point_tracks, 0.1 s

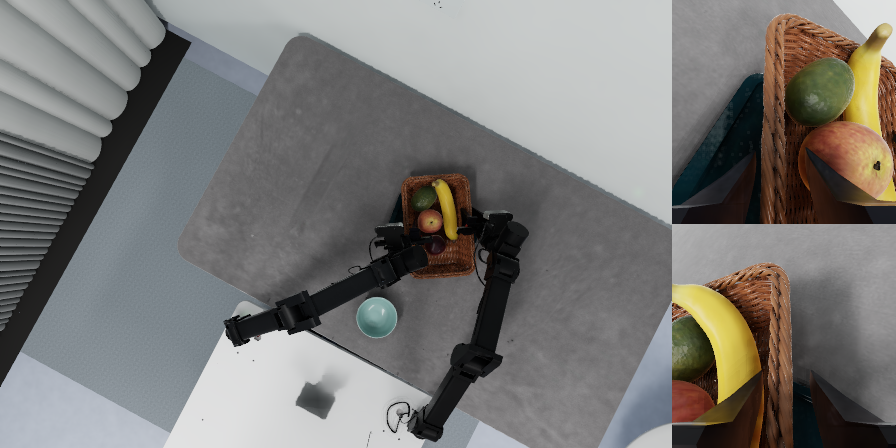R 389 -37 1432, -35 -67 66, 90 -5 43, 33. L 213 2 1423, 32 -65 70, 87 -9 -48, 33. Camera 1490, 0 -5 -100
0: (490.7, 239.6, 1.354)
1: (460.8, 211.9, 1.421)
2: (474.9, 211.2, 1.444)
10: (399.5, 252.7, 1.340)
11: (417.4, 223.8, 1.411)
12: (400.2, 225.3, 1.436)

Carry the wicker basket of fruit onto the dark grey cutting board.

0: (494.4, 245.0, 1.340)
1: (463.8, 217.1, 1.408)
2: (478.1, 216.3, 1.431)
10: (397.8, 257.9, 1.326)
11: (416.0, 228.7, 1.398)
12: (398.2, 230.3, 1.423)
